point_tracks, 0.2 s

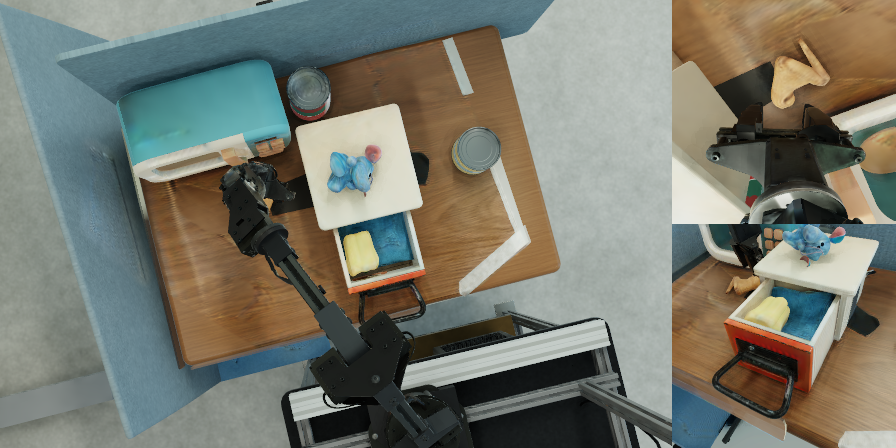R -104 -53 1026, 3 -9 100, -98 -20 1, 37. Camera 1071, 0 -5 -100
0: (253.0, 191.2, 0.906)
1: (283.9, 191.6, 1.025)
2: (245.8, 183.8, 1.026)

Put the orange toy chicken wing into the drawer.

0: (256.4, 193.0, 0.923)
1: (287.1, 193.2, 1.042)
2: (249.1, 185.3, 1.043)
